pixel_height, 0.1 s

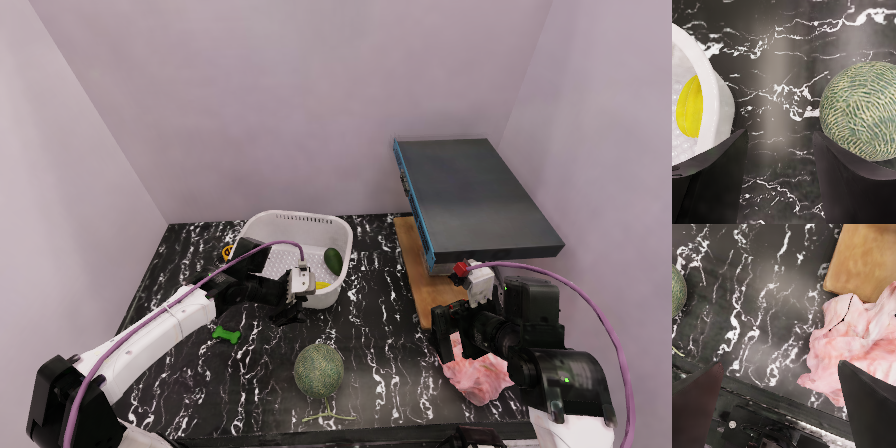R 205 583 262, -33 67 67, 92 7 38, 86. L -94 668 359, 79 61 11, 6 10 -99, 48. Camera 856, -2 73 69, 100 3 0

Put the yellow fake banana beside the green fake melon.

R450330273 L304293202501504498506
